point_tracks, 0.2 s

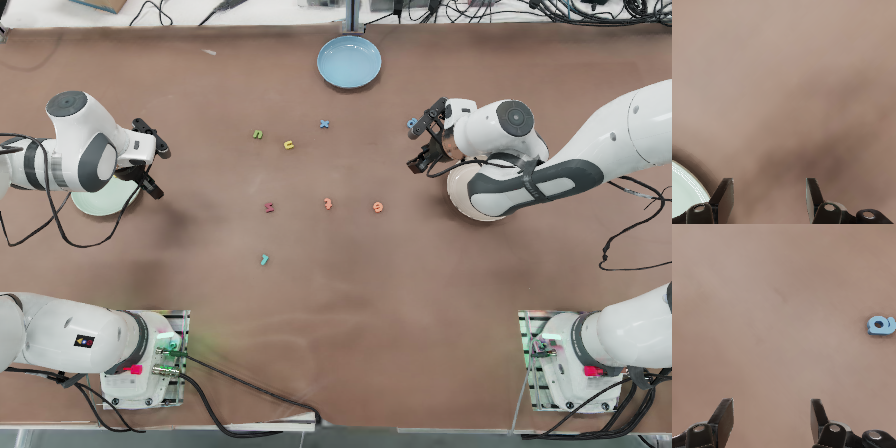R 216 -175 1044, -30 4 95, 66 -71 24, 55. L -476 -92 1039, 2 34 94, 72 65 -24, 53. Camera 1036, -2 -33 -94
0: (444.4, 146.5, 0.929)
1: (409.9, 166.7, 1.035)
2: (427.7, 147.3, 1.053)
10: (128.9, 166.7, 0.926)
11: (160.9, 197.4, 1.030)
12: (143.6, 179.7, 1.048)

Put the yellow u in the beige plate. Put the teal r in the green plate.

0: (405.4, 138.0, 0.950)
1: (374.8, 160.0, 1.053)
2: (390.8, 139.8, 1.073)
10: (158.1, 184.7, 0.900)
11: (181.4, 217.8, 1.001)
12: (177.0, 192.2, 1.025)
